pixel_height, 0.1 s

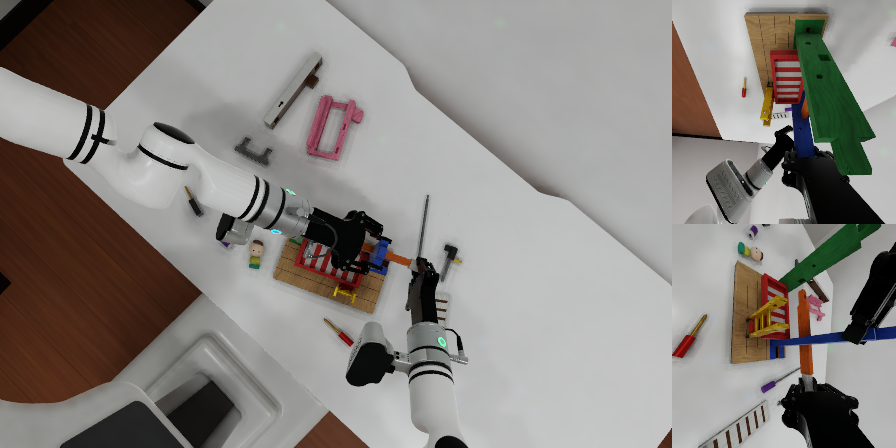R 142 752 21, 9 71 70, 24 -70 67, 19. L 63 668 42, 78 56 -28, 33 0 94, 38. Camera 843, 0 99 13, 100 0 0

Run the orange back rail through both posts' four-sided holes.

R416266093499499500481 L378252175500500500498
